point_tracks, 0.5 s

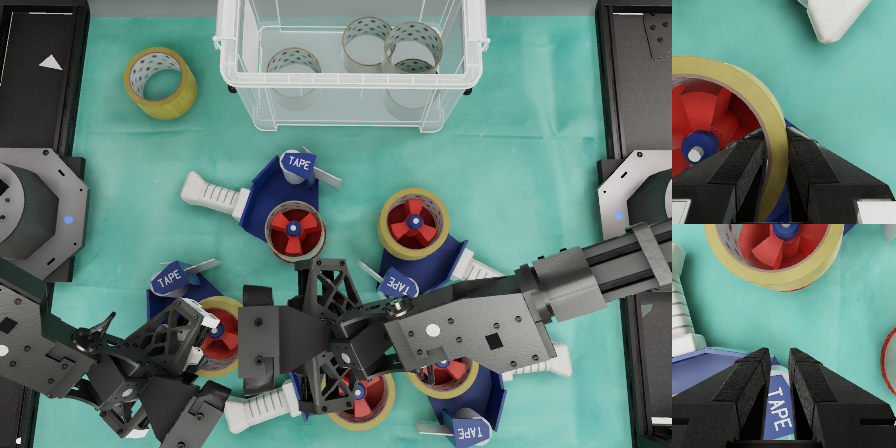R -57 126 549, -57 18 80, -4 -98 19, 6. L -173 181 596, 29 30 91, -54 84 -10, 7. Camera 687, -1 -19 -98
0: (348.6, 333.1, 0.453)
1: (287.6, 343.6, 0.546)
2: (287.0, 321.0, 0.551)
10: (134.6, 364.2, 0.487)
11: (193.0, 376.0, 0.594)
12: (205.0, 357.7, 0.597)

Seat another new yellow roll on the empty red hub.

0: (346.7, 334.0, 0.453)
1: (286.0, 343.9, 0.547)
2: (285.5, 322.2, 0.551)
10: (116.8, 343.7, 0.477)
11: (187.3, 368.1, 0.576)
12: (196.6, 353.8, 0.579)
